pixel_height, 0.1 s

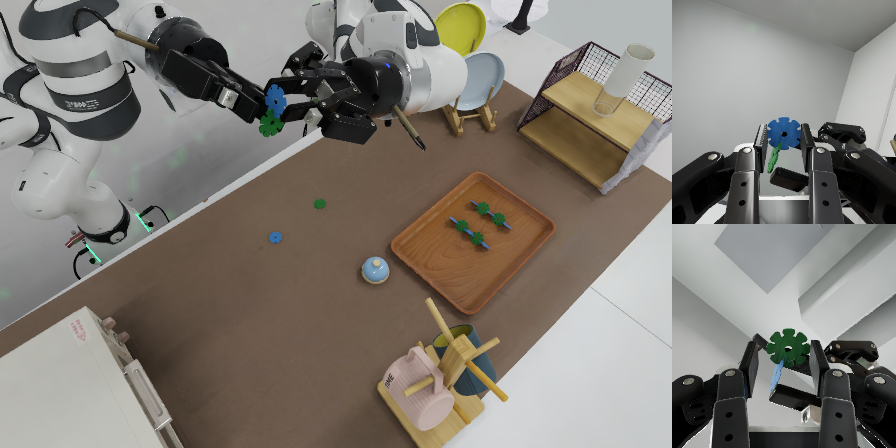R -79 321 353, 69 -6 -72, 54 71 45, 42. L -56 306 359, -67 -40 -62, -55 -29 78, 32. Camera 957, 0 83 55, 100 1 0

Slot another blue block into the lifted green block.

R268118634500500500501 L284099652500500500468
